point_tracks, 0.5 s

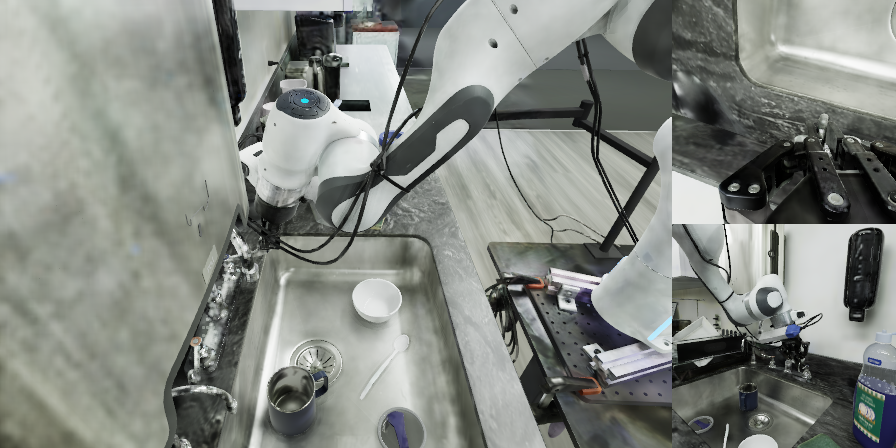R -143 35 749, -29 57 77, 10 82 -57, 16. Camera 736, 0 -78 -62
0: (275.7, 205.3, 0.656)
1: (266.1, 233.6, 0.759)
2: (266.0, 248.5, 0.738)

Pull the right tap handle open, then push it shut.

0: (272.9, 208.1, 0.649)
1: (266.0, 239.0, 0.749)
2: (265.5, 247.4, 0.738)
